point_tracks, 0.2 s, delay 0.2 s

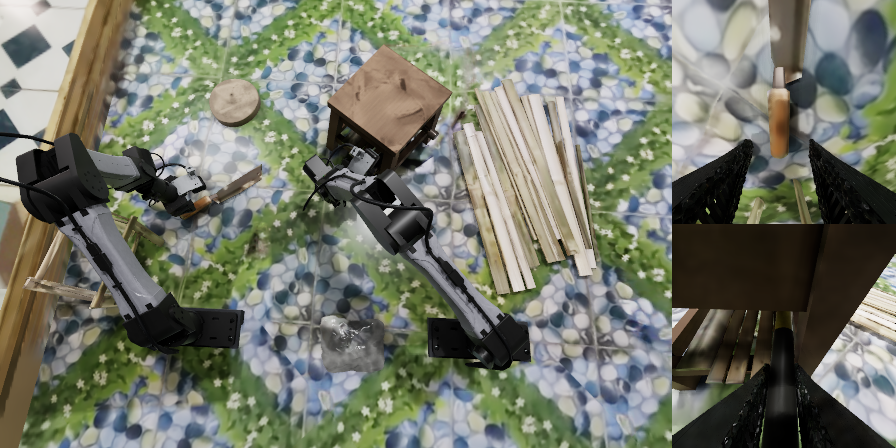R 104 -171 922, 65 -48 59, 71 66 -24, 29. L -472 -70 975, 11 18 98, 56 80 -21, 61. Camera 1005, -2 -22 -97
0: (345.5, 182.9, 0.851)
1: (364.8, 162.0, 0.928)
2: (376.7, 172.1, 0.917)
10: (162.5, 191.0, 0.858)
11: (193.3, 212.0, 0.966)
12: (181.7, 192.1, 0.984)

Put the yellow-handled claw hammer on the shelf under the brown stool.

0: (342.7, 179.9, 0.859)
1: (363.1, 162.2, 0.937)
2: (367.9, 166.4, 0.934)
10: (162.5, 191.1, 0.858)
11: (193.3, 212.1, 0.967)
12: (181.6, 192.2, 0.984)
